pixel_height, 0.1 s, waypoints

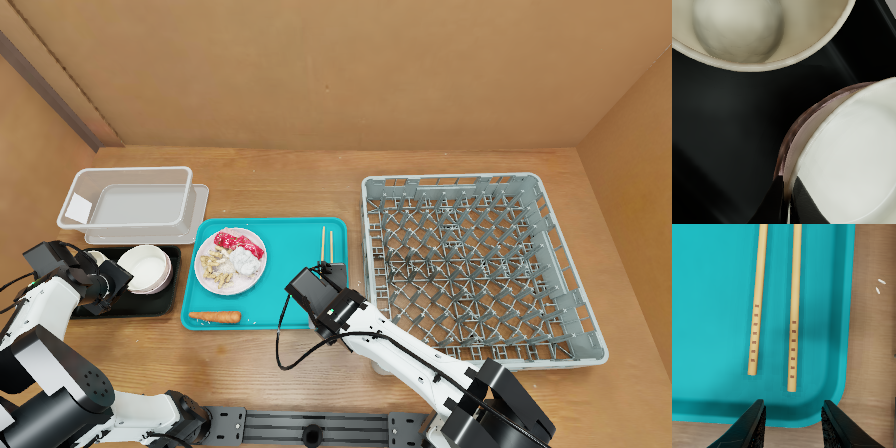R -4 752 191, -3 93 35, 100 1 5, 28. L -507 770 246, -12 92 37, 59 -23 77, 4. Camera 842, 0 88 47, 100 0 0

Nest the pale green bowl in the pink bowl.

R335308077497502498500 L124285067501503499496
